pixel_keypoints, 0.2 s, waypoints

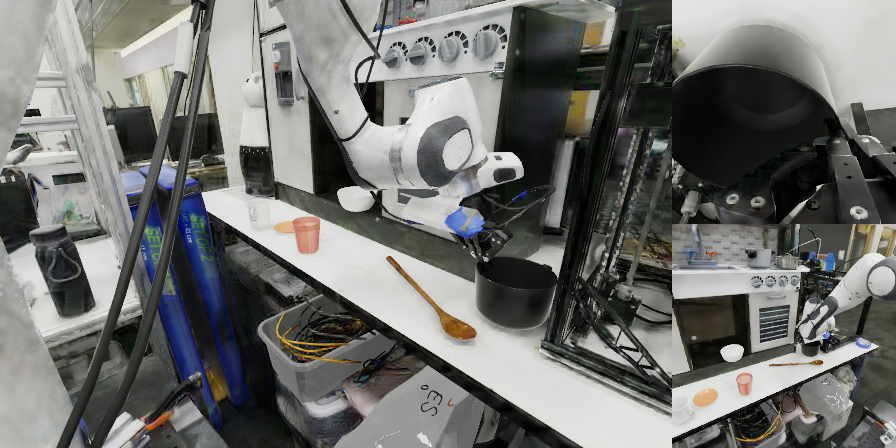R 284 74 635, 38 82 42, -47 -21 86, 4. Camera 384, -3 -94 -35

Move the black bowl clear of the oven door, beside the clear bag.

R633479502650560509642555501
